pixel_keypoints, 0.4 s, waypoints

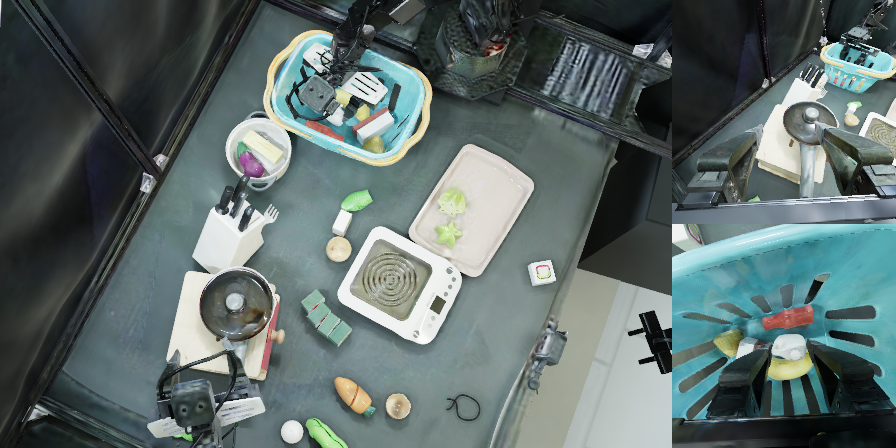R -2 -205 1287, -22 52 83, -80 -58 15, 40. L -190 179 1017, -19 -78 59, 98 -21 3, 62. Camera 1250, 0 -27 -96

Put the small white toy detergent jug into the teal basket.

R515267513504340514496331510 L374809500395679500339698500
